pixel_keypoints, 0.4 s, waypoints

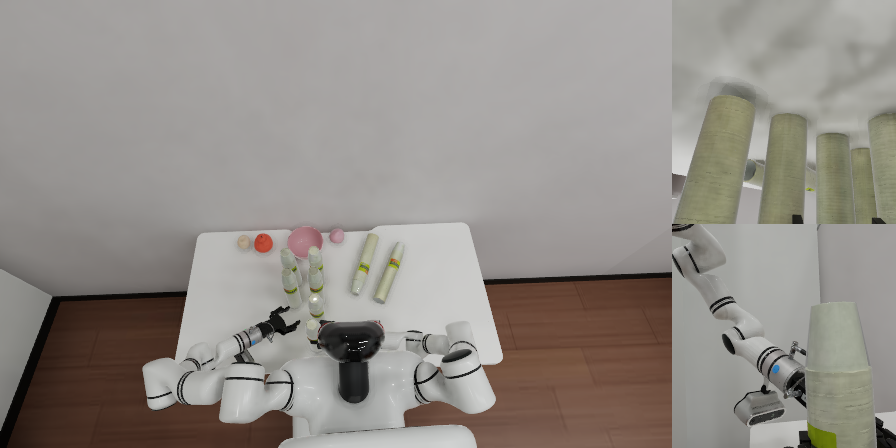R -67 364 1221, -100 -7 6, 9 -86 51, 50. L -159 327 1300, 72 -24 65, -62 -63 46, 59. Camera 1406, -2 -52 -85

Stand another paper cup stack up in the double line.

R516671508479680510481653506 L425655502447620503461649498
